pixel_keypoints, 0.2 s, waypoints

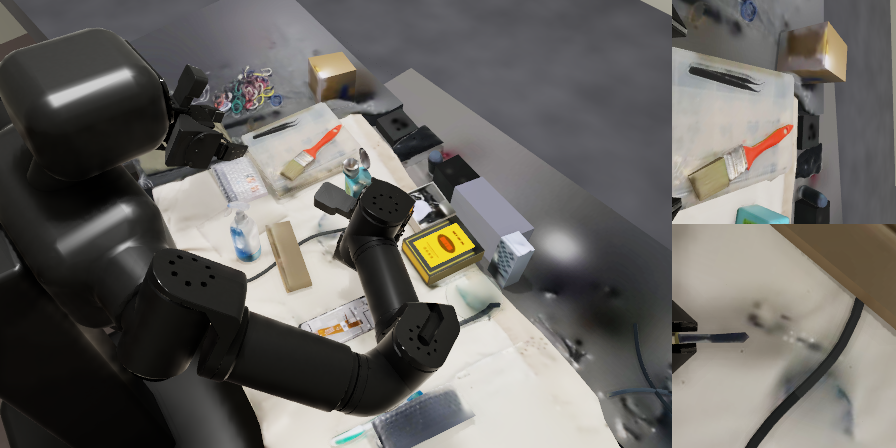R 51 77 1197, -16 50 85, 49 -71 51, 7. L -209 -193 1231, 71 -3 70, 52 70 -49, 105. Camera 1028, 0 -58 -82

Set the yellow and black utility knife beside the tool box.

R537513500517572492531537508
